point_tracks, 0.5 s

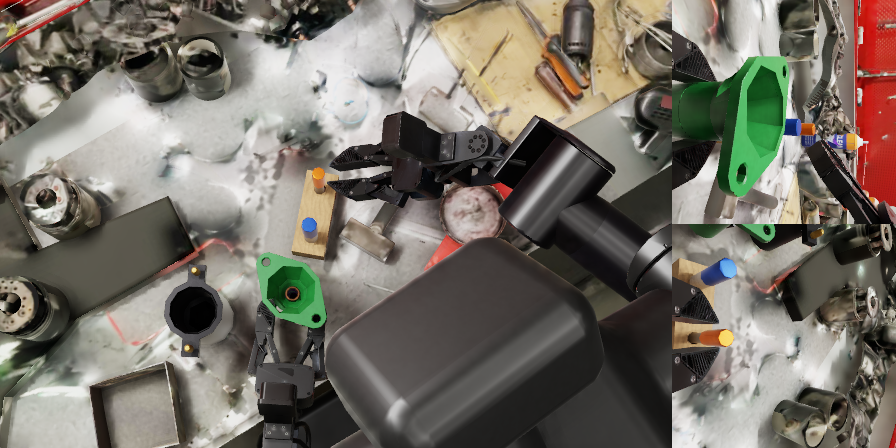R 6 -69 1114, -76 5 65, 12 -97 22, 22. L -62 105 1158, 6 -89 46, 100 6 -2, 50. Camera 1203, 0 -22 -98
0: (409.6, 167.1, 1.036)
1: (338.7, 189.7, 1.110)
2: (342.0, 161.8, 1.119)
10: (286.6, 374.7, 1.103)
11: (317.6, 296.9, 1.157)
12: (270.4, 293.9, 1.158)

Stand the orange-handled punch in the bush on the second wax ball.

0: (405.2, 166.5, 1.041)
1: (333.9, 194.4, 1.113)
2: (339.2, 154.6, 1.126)
10: (286.6, 374.7, 1.102)
11: (303.1, 295.9, 1.157)
12: (284.8, 294.8, 1.158)
